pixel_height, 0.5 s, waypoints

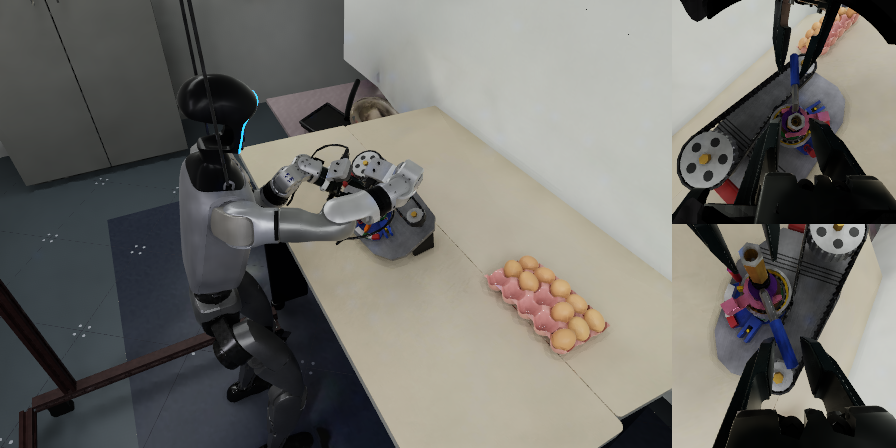R 145 709 876, -4 82 58, 54 -47 70, 26. L 64 721 901, 90 43 -8, -27 39 -88, 31. Camera 863, 0 67 74, 100 0 0

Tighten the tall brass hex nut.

R396197154500500500501 L362194142500500499469
